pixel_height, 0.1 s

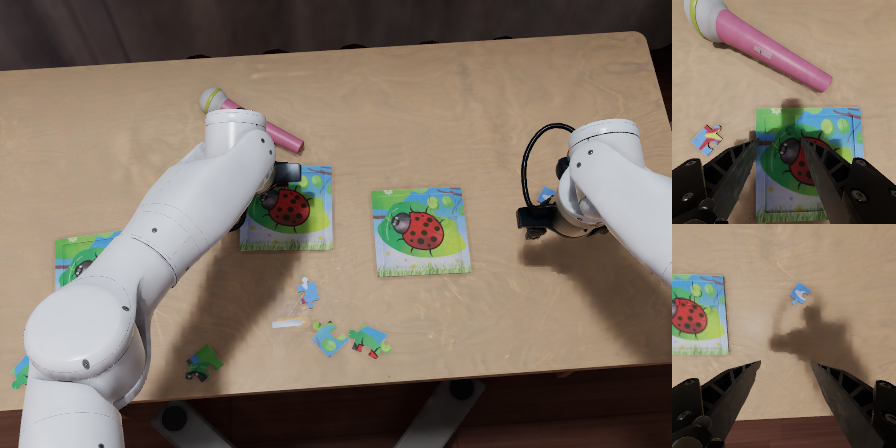R 319 988 381, 6 100 7, 100 -7 5, 57. L -121 1060 492, 1 96 28, 100 -1 0, 49. Camera 1091, 0 93 37, 100 0 0

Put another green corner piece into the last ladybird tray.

R556235103500500500501 L254195046500508500501
